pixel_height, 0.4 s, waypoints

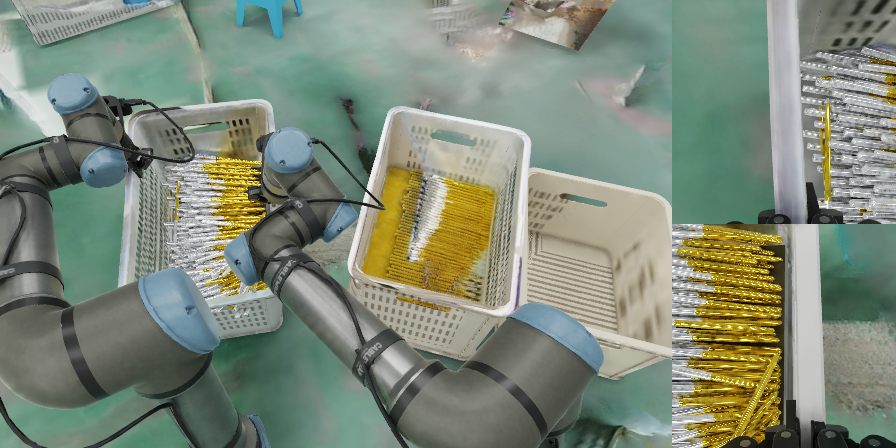R -108 858 618, -15 92 35, 98 10 15, 9. L -442 869 702, 0 97 25, 99 -4 16, 9. Camera 1143, 2 84 55, 100 -3 0

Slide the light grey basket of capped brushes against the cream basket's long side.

R287201286501506500492 L150166272499507500491
